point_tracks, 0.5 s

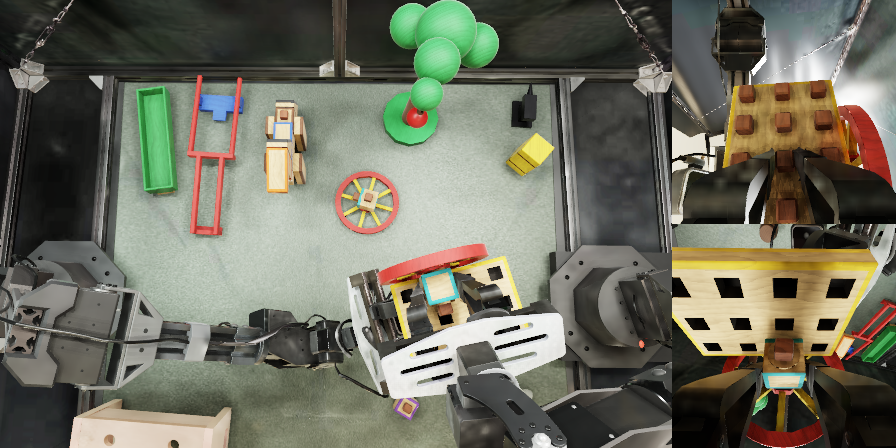R 106 65 485, -6 -37 93, -96 27 5, 31. L 116 107 530, 69 -32 -65, -28 -94 17, 12. Camera 861, 0 -15 -99
0: (478.8, 363.1, 0.374)
1: (463.9, 281.3, 0.484)
2: (415.3, 294.4, 0.486)
10: (362.1, 337.2, 0.608)
11: (435.1, 305.7, 0.532)
12: (444.2, 333.5, 0.527)

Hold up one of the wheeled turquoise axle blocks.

0: (480.6, 366.5, 0.368)
1: (450.5, 286.0, 0.478)
2: (431.3, 291.4, 0.480)
10: (362.1, 335.7, 0.626)
11: (437.4, 309.8, 0.553)
12: (442.8, 326.6, 0.550)
